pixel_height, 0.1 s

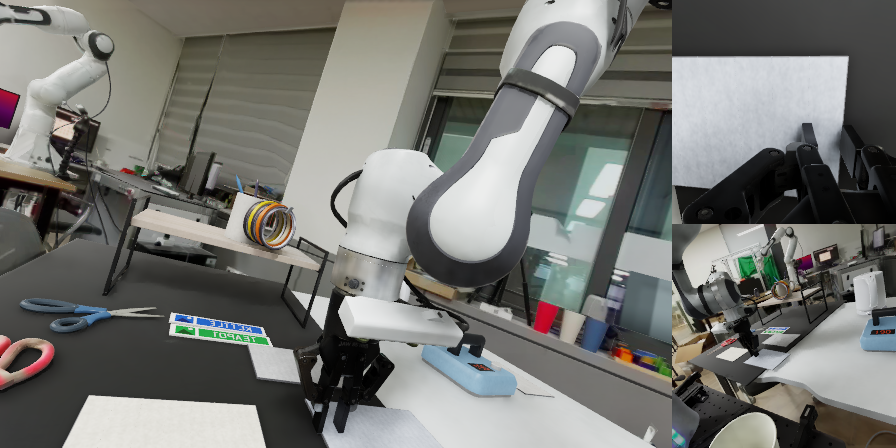R 68 240 419, 6 100 2, -93 7 -37, 25. Camera 264, 0 0 100, 95 -30 0

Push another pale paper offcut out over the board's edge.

R344403049497500507499
